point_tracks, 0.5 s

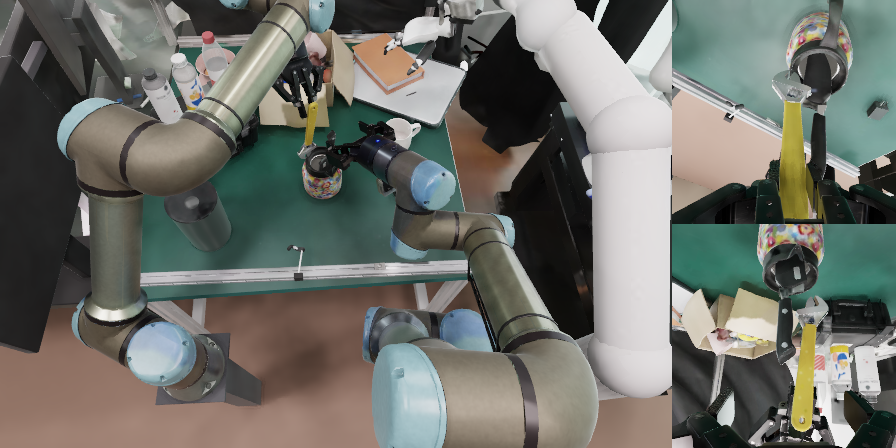R 18 -203 926, -50 -46 73, -82 52 -24, 88. L -67 -272 971, 27 88 39, 82 -43 39, 24. Camera 1054, 0 -46 -89
0: (373.8, 152.4, 0.838)
1: (362.8, 124.1, 0.938)
2: (324.2, 146.1, 0.913)
10: (292.3, 58.0, 0.924)
11: (315.8, 107.2, 0.979)
12: (300.2, 113.1, 0.962)

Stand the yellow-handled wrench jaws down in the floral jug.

0: (373.8, 152.3, 0.837)
1: (362.8, 124.0, 0.938)
2: (324.3, 145.9, 0.913)
10: (292.2, 52.4, 0.943)
11: (315.5, 100.8, 0.990)
12: (308.5, 104.0, 0.984)
